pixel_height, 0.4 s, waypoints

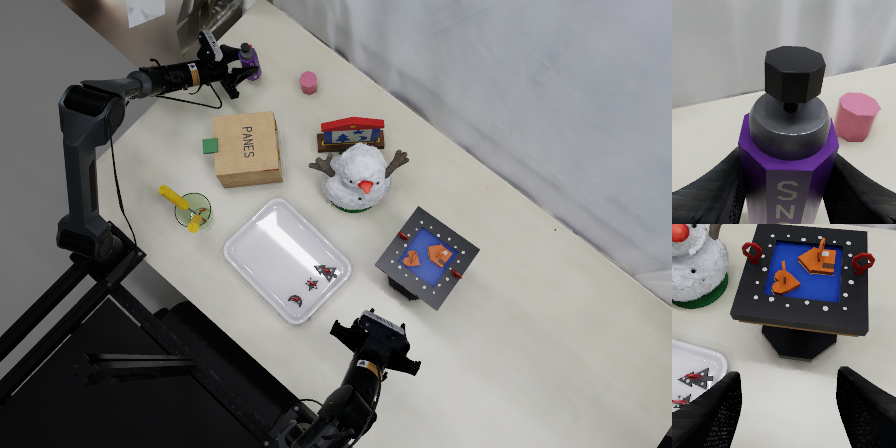R 91 1021 64, 32 71 63, 89 0 -45, 55. L -212 1194 702, 85 34 41, 43 1 -90, 42. Camera 1273, 0 97 24, 100 0 0

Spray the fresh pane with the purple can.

R385324252500501500501 L250068057500500502490
